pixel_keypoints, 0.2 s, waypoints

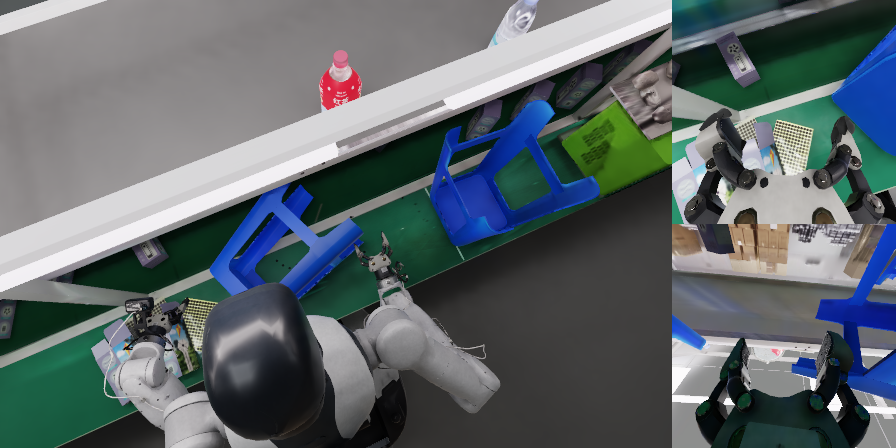R 109 47 1152, -38 -91 16, -92 39 0, 97. L -545 247 1087, -11 -62 77, 99 -12 5, 120. Camera 1336, 0 -26 -97

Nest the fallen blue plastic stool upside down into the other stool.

R546583490542525492515546491
